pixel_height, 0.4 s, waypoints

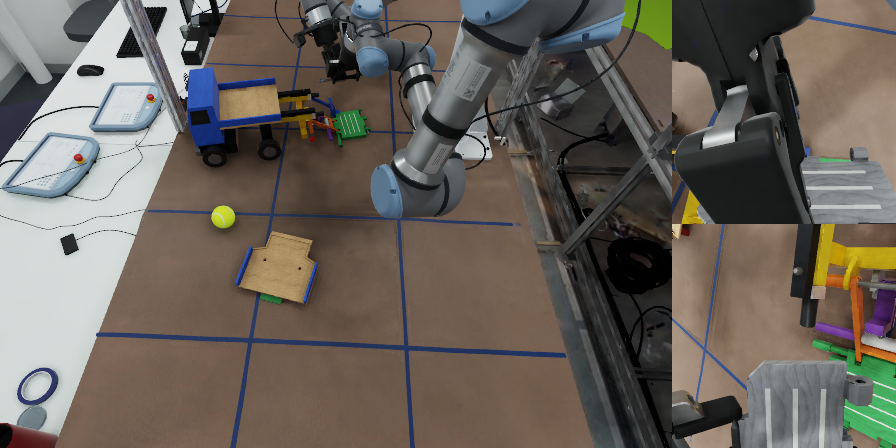R 13 792 1149, 35 78 -52, -26 62 74, 74. L 29 776 1117, -16 93 34, 96 7 27, 77. Camera 998, 0 82 57, 100 0 0

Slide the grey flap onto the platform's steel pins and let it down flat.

R340078207500500500514 L345080222500500500460
